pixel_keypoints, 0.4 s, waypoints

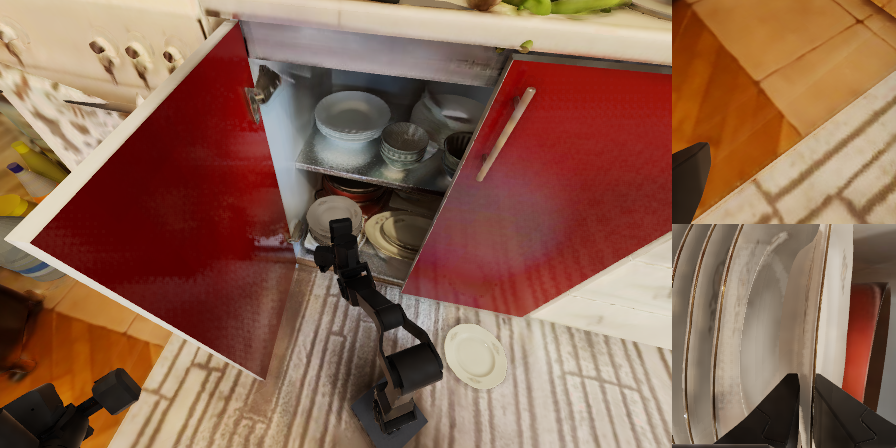R 7 30 859, -16 -53 83, -7 -83 -55, 3. L -445 300 488, -45 -12 88, 80 -49 35, 86. Camera 856, 0 -58 -81

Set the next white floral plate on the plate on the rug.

R510547480503513479502507485 L220838500282722500216785500
